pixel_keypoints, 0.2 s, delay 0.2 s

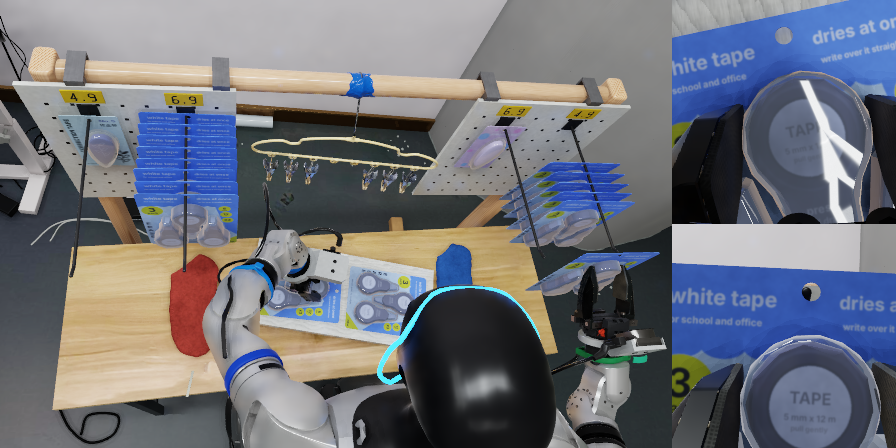R 404 74 724, 0 -99 -11, 99 -2 17, 47. L -30 123 946, 36 49 79, -19 87 -45, 47. Camera 939, 19 -41 -89

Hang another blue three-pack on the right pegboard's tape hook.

R761682509751569511779566507 L457548469483606476488572468
